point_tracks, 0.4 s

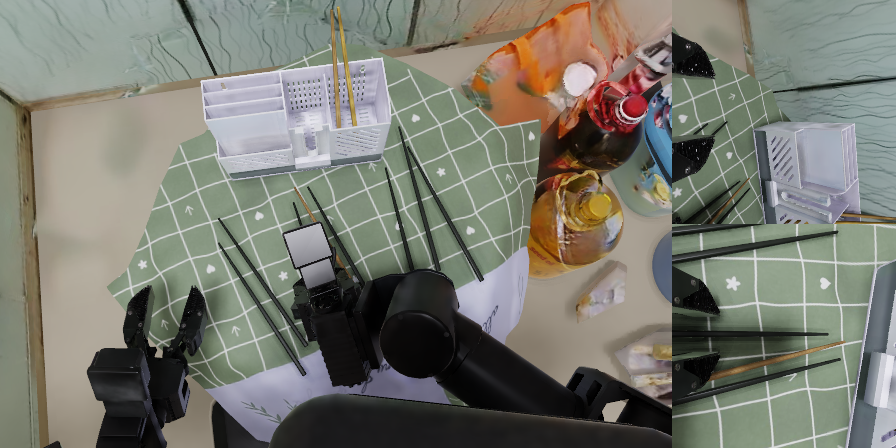R -25 87 890, -13 -18 97, 95 -32 7, 6. L -210 91 745, -1 -69 72, 100 2 3, 19. Camera 908, 0 -21 -98
0: (328.6, 305.5, 0.773)
1: (311.5, 283.3, 0.889)
2: (327.5, 277.8, 0.891)
10: (151.9, 377.4, 0.658)
11: (187.5, 295.2, 0.746)
12: (157.1, 294.8, 0.745)

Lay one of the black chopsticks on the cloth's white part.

0: (358.5, 315.1, 0.741)
1: (328.9, 297.8, 0.854)
2: (339.3, 289.0, 0.857)
10: (152.0, 377.4, 0.658)
11: (187.9, 295.2, 0.746)
12: (156.6, 294.8, 0.745)
